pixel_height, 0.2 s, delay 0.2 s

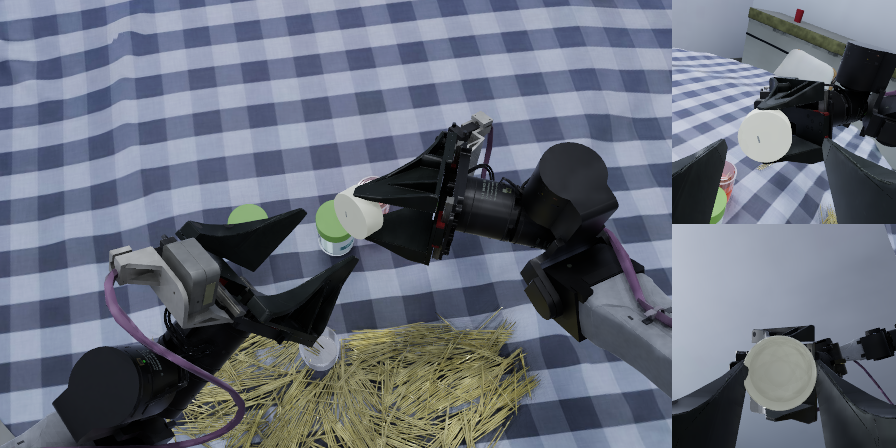R 27 544 217, -97 5 25, -5 92 -39, 49. L -21 512 172, 66 -28 70, 64 -27 -72, 71. Camera 757, -1 94 34, 100 1 0

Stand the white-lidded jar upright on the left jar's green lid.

R367209228502501502494 L315238244498499499501
